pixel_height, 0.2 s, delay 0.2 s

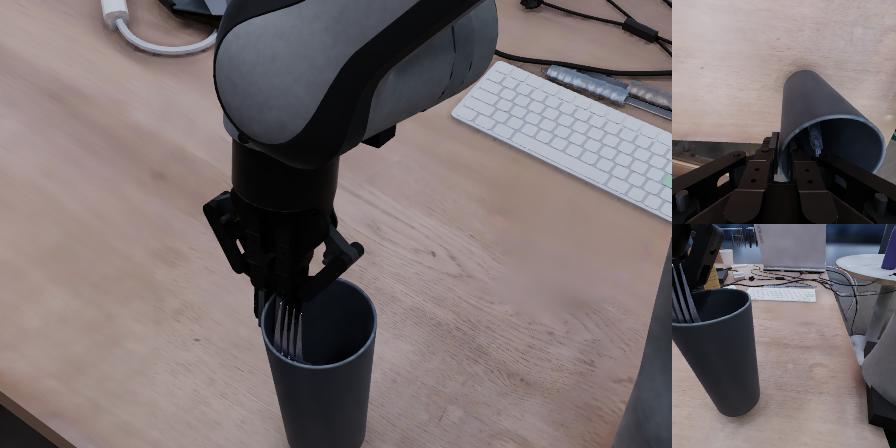R -45 638 490, -7 96 -26, 85 -8 -52, 7. Camera 802, 0 74 67, 100 0 0

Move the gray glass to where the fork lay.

R273320152503506503493
